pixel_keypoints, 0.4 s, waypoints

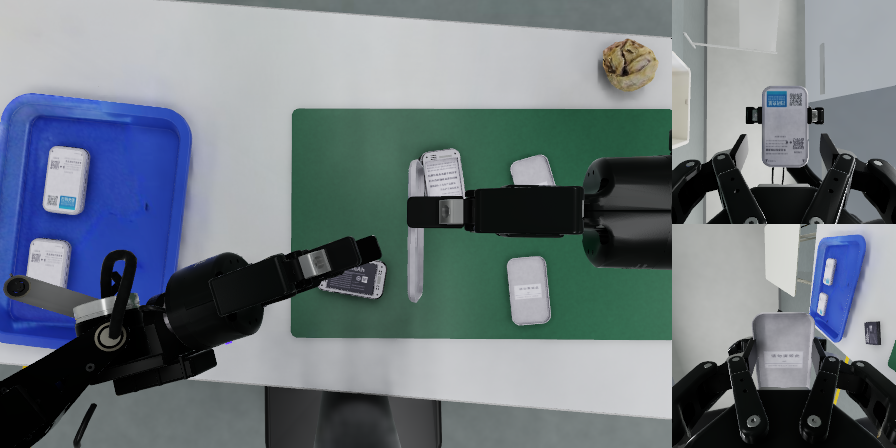R 67 -9 337, -96 -1 29, 29 1 96, 59. L 23 19 351, 90 -34 -27, -28 -1 -96, 76. Camera 695, -1 -1 -100

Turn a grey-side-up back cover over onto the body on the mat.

R763484500581481510590485491 L439607473564544459581535480
